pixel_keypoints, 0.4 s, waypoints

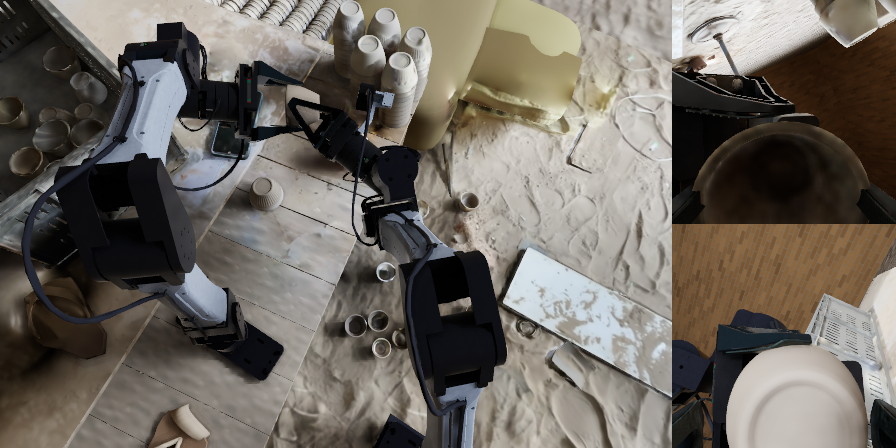R -54 -178 666, -79 -61 -4, 3 -11 99, 84. L -67 -184 668, 94 -1 33, 3 -99 -11, 67. Camera 785, 0 -33 -94

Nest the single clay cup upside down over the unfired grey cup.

R519400503456319511465335502 L380316501458286502458365501
